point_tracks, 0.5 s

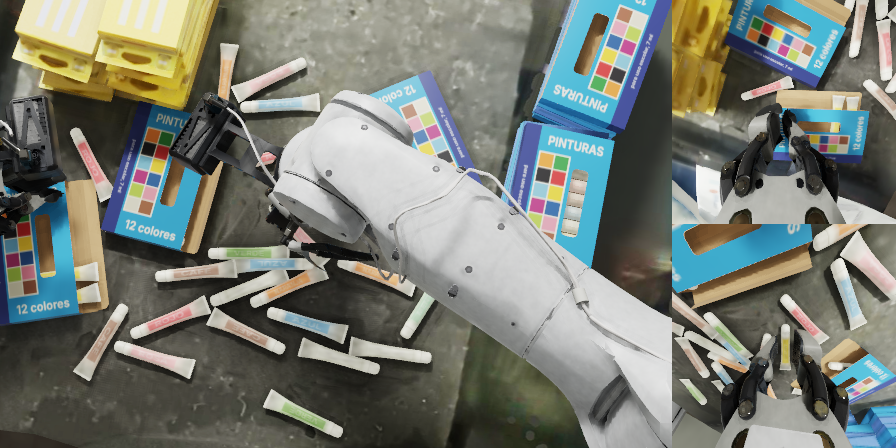R -46 -37 1056, -23 3 97, 50 -85 15, 21. L -284 -34 1038, 57 1 82, 21 97 -15, 0. Camera 1051, 0 -16 -99
0: (315.7, 178.8, 0.940)
1: (279.7, 204.5, 1.054)
2: (300.2, 170.1, 1.059)
10: (-60.0, 184.5, 0.940)
11: (48.6, 198.7, 1.037)
12: (45.1, 179.2, 1.040)

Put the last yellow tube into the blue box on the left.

0: (354.4, 202.9, 0.938)
1: (307.1, 221.9, 1.050)
2: (328.0, 186.7, 1.056)
10: (-60.1, 184.5, 0.939)
11: (48.4, 198.9, 1.037)
12: (45.0, 179.4, 1.040)
